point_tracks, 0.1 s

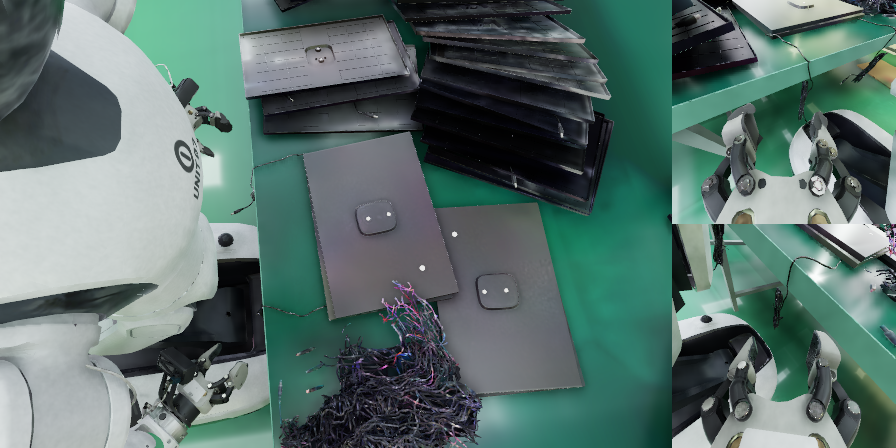R -213 271 867, 58 -61 55, 82 38 -44, 70. L -276 -199 1011, 89 46 8, -41 85 -34, 70. Camera 867, 0 -34 -94
0: (186.9, 406.1, 0.802)
1: (216.6, 345.5, 0.887)
2: (248.0, 368.4, 0.848)
10: (174.1, 116.3, 1.001)
11: (210.6, 155.4, 0.995)
12: (229.5, 125.9, 1.026)

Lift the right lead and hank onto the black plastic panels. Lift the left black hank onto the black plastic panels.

0: (199.9, 398.6, 0.831)
1: (225.8, 340.4, 0.917)
2: (257.0, 360.3, 0.877)
10: (184.5, 126.7, 1.026)
11: (217.8, 166.3, 1.017)
12: (237.8, 137.8, 1.046)
